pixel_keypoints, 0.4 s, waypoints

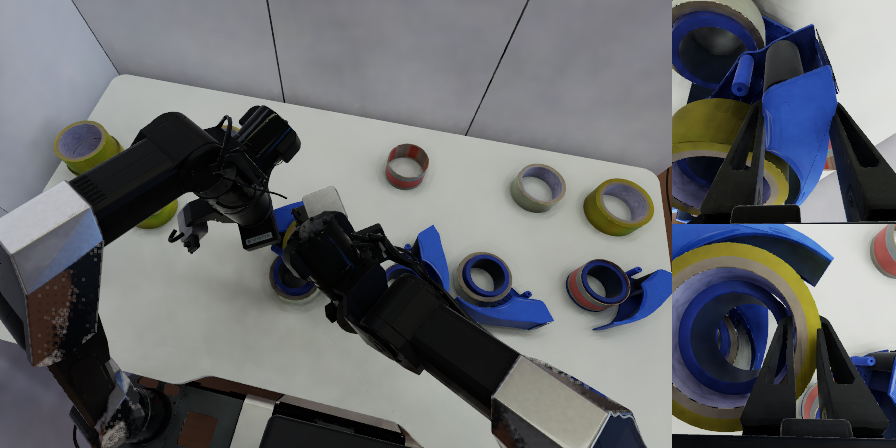R 10 13 590, -9 -39 91, 92 -38 -7, 15. L -99 -1 618, 17 27 95, -26 -92 31, 39. Camera 690, 0 -42 -91

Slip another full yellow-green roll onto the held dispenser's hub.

R517576500491523501521504499 L404460500434490491437507510
